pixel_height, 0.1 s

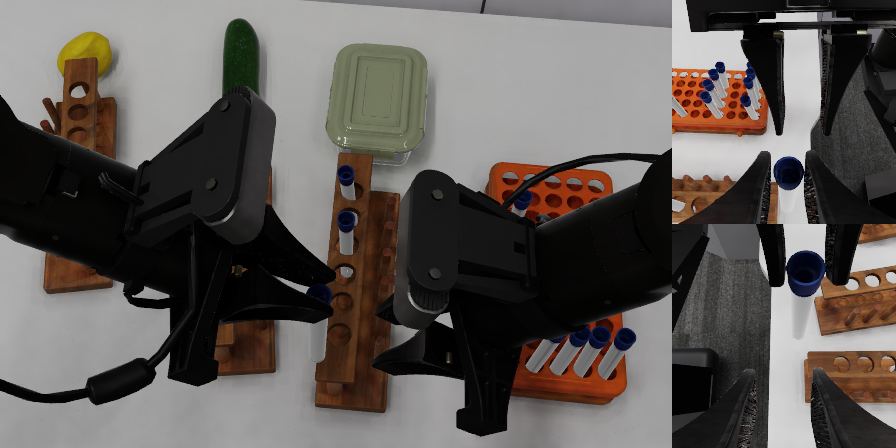R 39 479 184, -62 78 2, 8 4 100, 24. L -16 444 199, 77 63 -5, -6 0 -100, 15. Camera 739, 0 87 49, 100 0 0

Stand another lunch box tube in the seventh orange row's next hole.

R384330263501501499501 L309298301500504498485
